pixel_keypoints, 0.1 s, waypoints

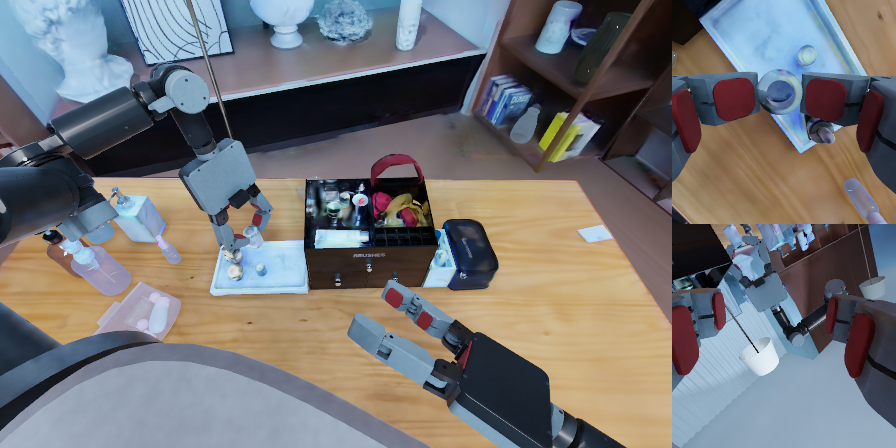R 63 134 520, -81 -47 36, -50 22 -83, 106. L -219 39 851, 18 70 69, -60 64 -49, 5. Base. Head 27 52. Camera 790, -1 -62 -79

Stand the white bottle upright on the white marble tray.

R607688500552600500522651499 L401476510417528511422522507 B500500500 E498499
